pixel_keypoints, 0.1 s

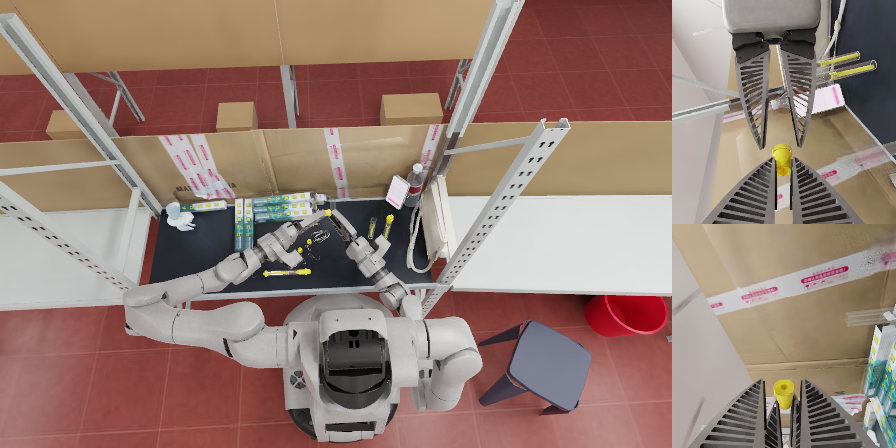R -6 -26 1391, -61 -77 18, -19 37 91, 37. L -51 -31 1387, 78 -52 36, -22 31 93, 15. Camera 1453, 0 -46 -89

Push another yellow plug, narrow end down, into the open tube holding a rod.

R518526501498480499495491506 L457514500484488497486485503
